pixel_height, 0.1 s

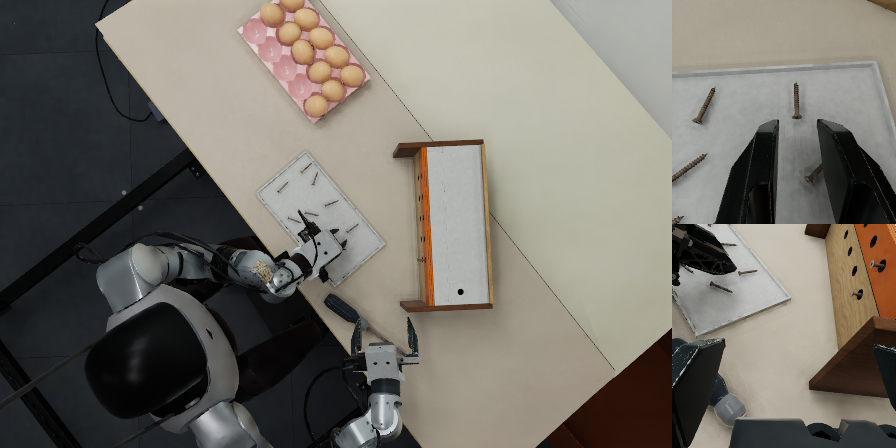R 85 1109 -136, 2 49 87, 99 -16 7, 82. L 5 1188 18, 63 61 48, 60 0 -80, 21. Camera 1221, 0 100 4, 100 0 0

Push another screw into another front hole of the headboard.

L342236026500501501494
